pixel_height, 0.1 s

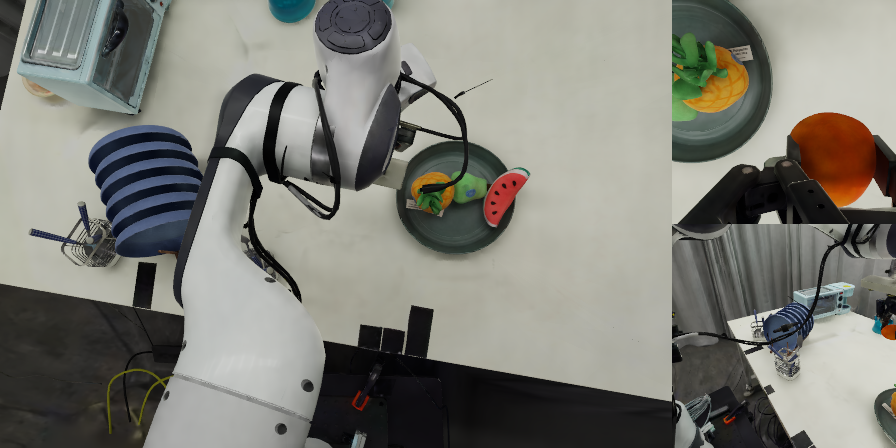R -39 676 223, -1 100 0, -96 -1 29, 47. Camera 926, -15 98 12, 99 15 0

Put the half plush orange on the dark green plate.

R393144281500500499460
